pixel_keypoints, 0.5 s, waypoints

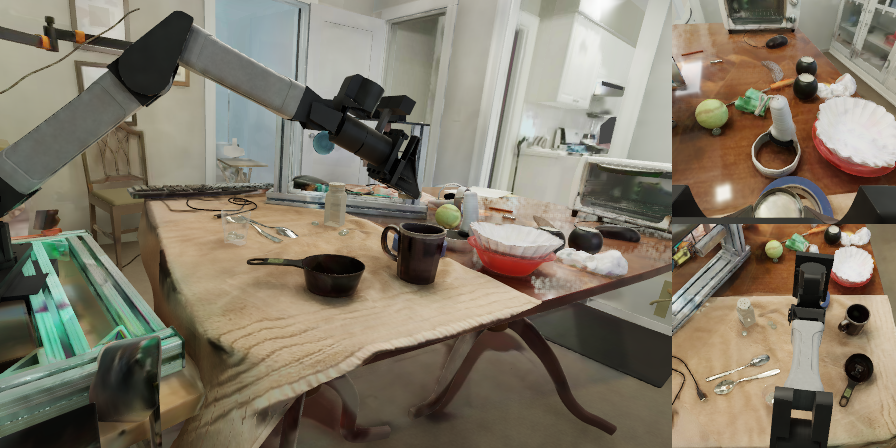R 143 -64 745, 83 36 42, 34 28 -90, 43. Camera 232, 8 -97 -25

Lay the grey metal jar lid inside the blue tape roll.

R540442498579478492594487499
